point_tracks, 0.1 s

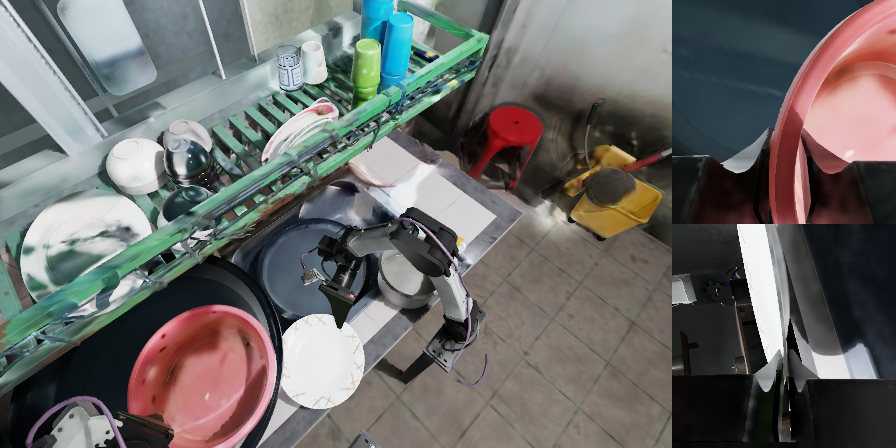R 7 263 909, -42 89 -19, 2 22 97, 3. L -321 347 587, -48 -13 87, 59 -78 21, 19. Camera 966, 0 -54 -84
0: (356.8, 281.2, 0.932)
1: (338.4, 322.7, 0.897)
2: (338.5, 322.2, 0.920)
10: (150.6, 478.9, 0.483)
11: (157.8, 414.5, 0.591)
12: (141.6, 435.1, 0.582)

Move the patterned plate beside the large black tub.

0: (358.4, 288.0, 0.946)
1: (342.1, 329.9, 0.914)
2: (342.9, 329.5, 0.933)
10: (150.6, 478.8, 0.483)
11: (153.9, 419.5, 0.589)
12: (145.7, 430.0, 0.585)
